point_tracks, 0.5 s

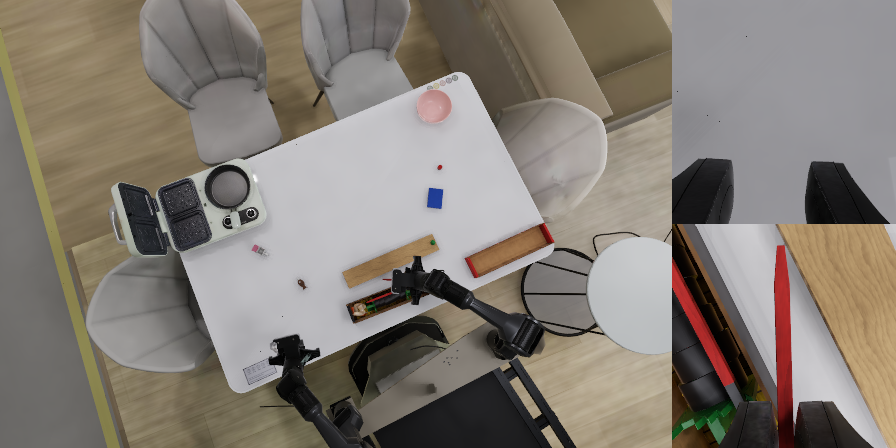R 232 189 1370, -25 8 96, 5 -99 10, 6. L -131 383 1297, -4 -23 97, 99 -15 1, 25. Camera 1497, -1 -15 -99
0: (422.0, 282.7, 1.255)
1: (405.5, 284.6, 1.369)
2: (405.8, 276.9, 1.372)
10: (292.0, 367.1, 1.180)
11: (301.4, 344.4, 1.297)
12: (287.2, 346.6, 1.296)

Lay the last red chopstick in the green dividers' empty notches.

0: (411.6, 297.5, 1.253)
1: (396.9, 302.0, 1.365)
2: (395.1, 294.9, 1.368)
10: (292.0, 367.0, 1.180)
11: (301.5, 344.3, 1.297)
12: (287.0, 346.6, 1.296)
